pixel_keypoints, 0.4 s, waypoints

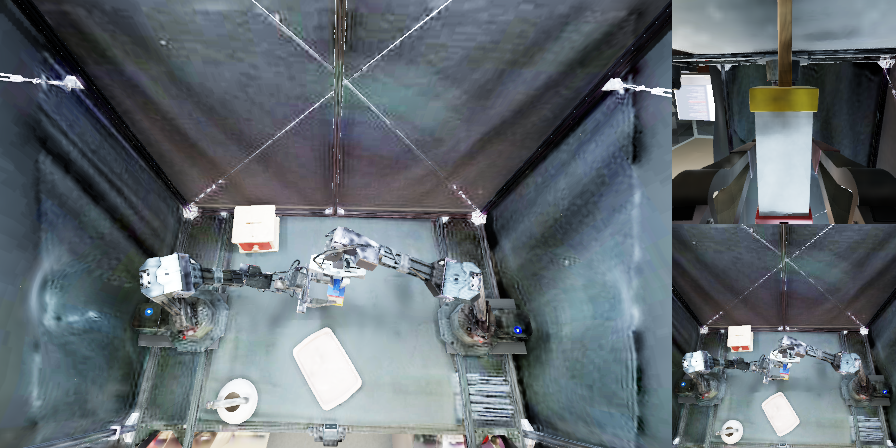R 2 174 899, -3 64 77, -99 -13 7, 15. L -7 220 989, 98 19 4, 15 -89 44, 43. Camera 1144, 2 -44 -90

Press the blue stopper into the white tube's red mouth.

R502558517504592516498591514 L461593500498599490497608509
